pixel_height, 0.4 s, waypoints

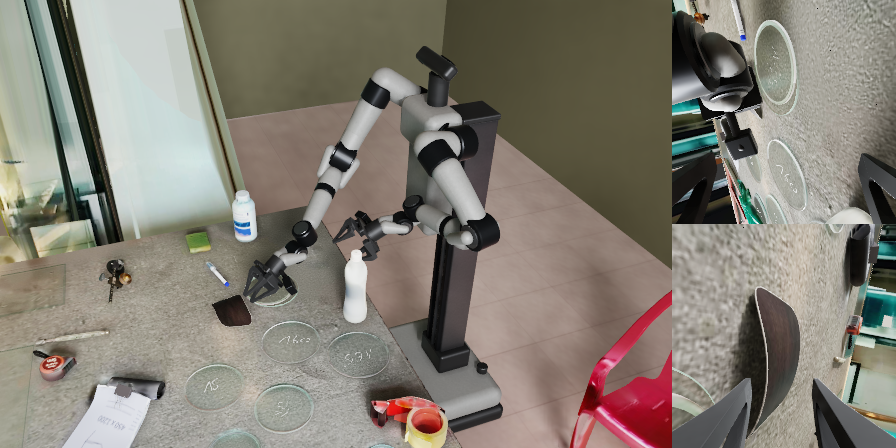R -247 1203 1391, -62 48 -62, -36 -87 -33, 39. L 24 1131 1516, -83 54 -15, 53 84 8, 89. Camera 1251, 0 56 83, 100 0 0

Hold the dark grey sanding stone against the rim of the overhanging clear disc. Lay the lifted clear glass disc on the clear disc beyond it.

R258275086502500500530 L344250120500500500501
